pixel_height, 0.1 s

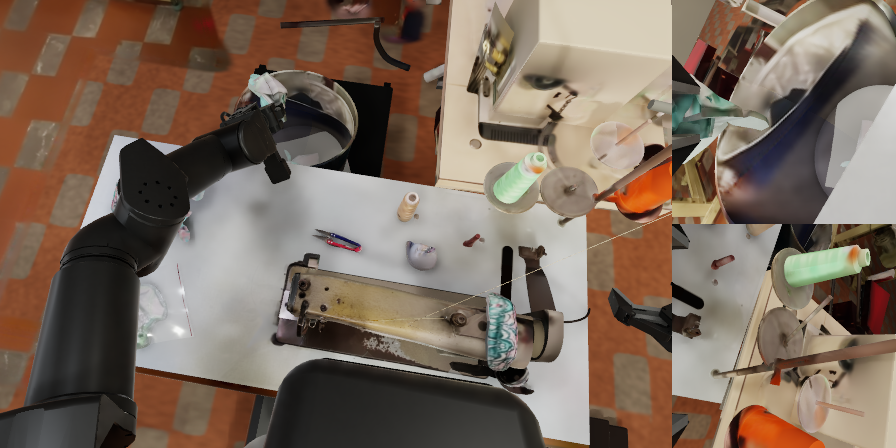R 503 680 113, -19 60 78, 98 2 22, 107. L -155 862 552, 8 69 71, -92 32 -21, 31. Camera 944, 0 95 30, 100 0 0

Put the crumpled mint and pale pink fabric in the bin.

L272111084501499499469
